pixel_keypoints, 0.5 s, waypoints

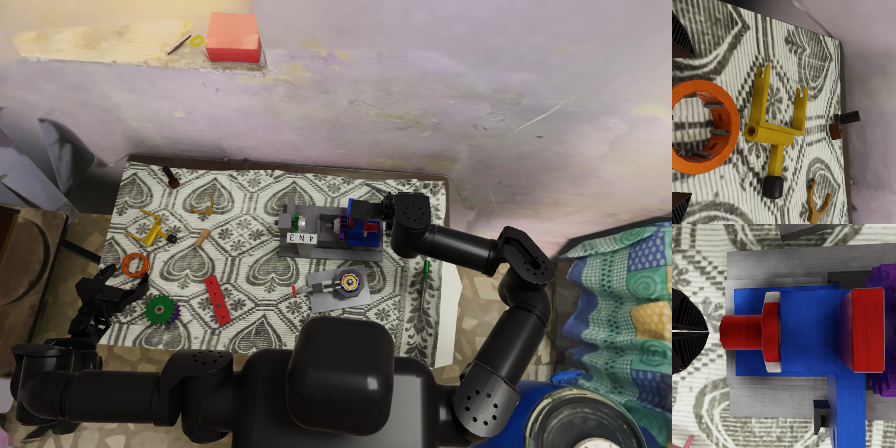R 158 22 1237, -1 31 95, 6 -95 31, 0. L -589 127 1244, 19 -64 75, 97 22 -6, 94. Camera 1243, 1 -32 -95

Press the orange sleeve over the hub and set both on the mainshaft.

R560491500554516500554506500 L279607507314564508290556506
